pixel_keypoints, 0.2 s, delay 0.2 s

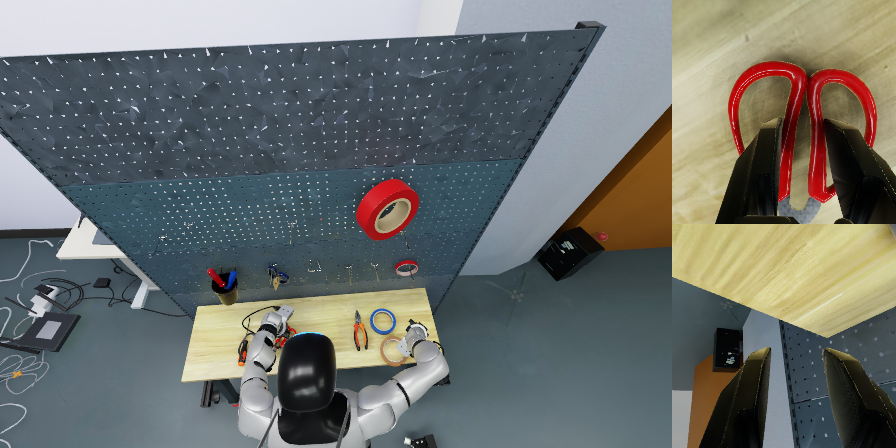R 307 384 1092, 33 14 93, -72 -60 35, 30. L -199 428 1164, 15 53 83, 91 26 -33, 25. Camera 1198, -1 -63 -77

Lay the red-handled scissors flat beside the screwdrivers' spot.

R580665500589665498576646502 L440648499452664499450658495
